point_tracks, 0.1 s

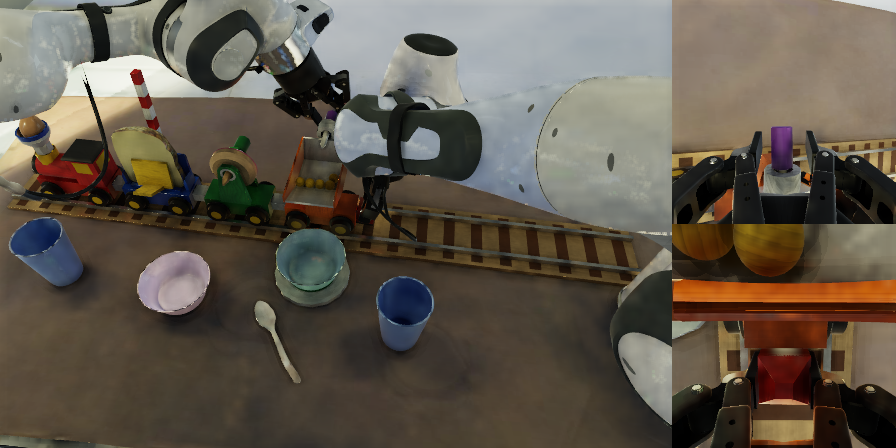R 56 -26 860, -18 60 78, 17 -76 63, 33. L -10 -192 851, 39 39 83, 92 -13 -37, 44. Camera 705, -3 -63 -77
0: (383.7, 163.9, 0.767)
1: (364.7, 220.8, 0.844)
2: (368.5, 199.4, 0.877)
10: (300.2, 73.9, 0.751)
11: (347.1, 113.5, 0.839)
12: (314.5, 121.2, 0.863)

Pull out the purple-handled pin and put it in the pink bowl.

0: (384.6, 164.8, 0.768)
1: (366.9, 214.7, 0.856)
2: (368.4, 206.5, 0.868)
10: (299.8, 73.1, 0.751)
11: (346.1, 113.2, 0.840)
12: (313.6, 120.7, 0.863)
